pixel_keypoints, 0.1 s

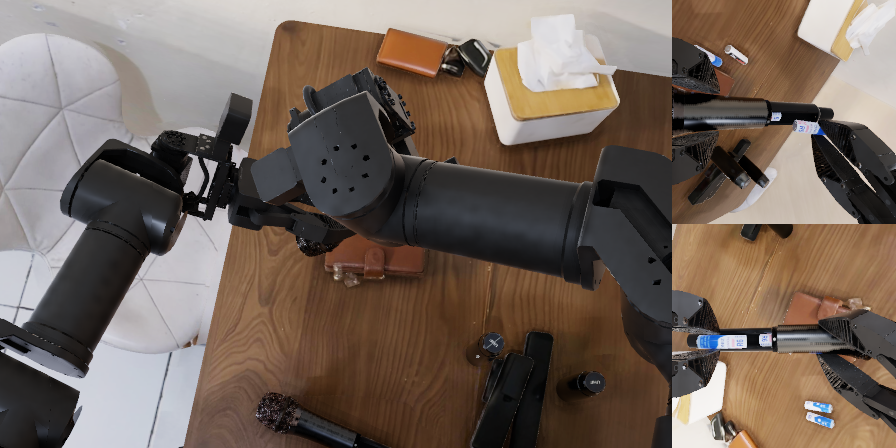R 103 -66 903, 38 14 92, -35 -89 28, 14. L 20 -7 978, 94 24 25, 3 66 -75, 38. Camera 1041, 0 -31 -95

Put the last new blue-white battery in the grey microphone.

R552394513585438513579417509 L430460500514499515514485486
